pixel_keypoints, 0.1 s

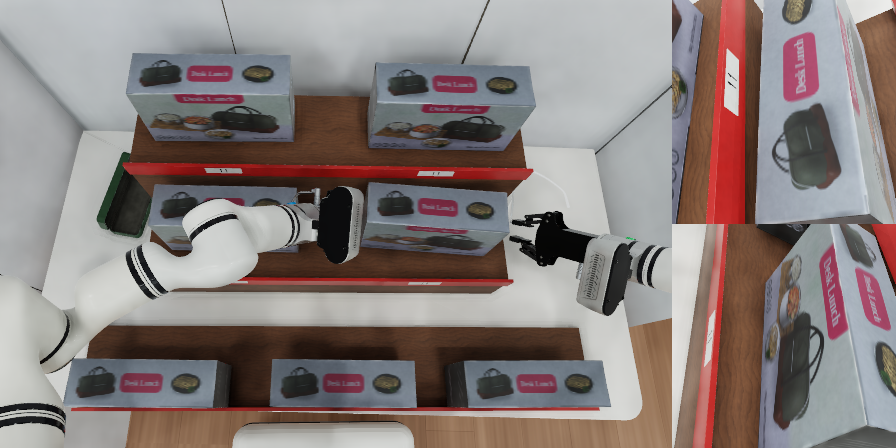R 318 13 807, -54 -21 81, 7 -98 -21, 23. L 22 -14 803, 47 -9 88, -8 99 14, 24. Camera 955, 3 -35 -94

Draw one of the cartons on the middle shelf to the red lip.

R739532533673527529677488528 L481496533514504528515471529
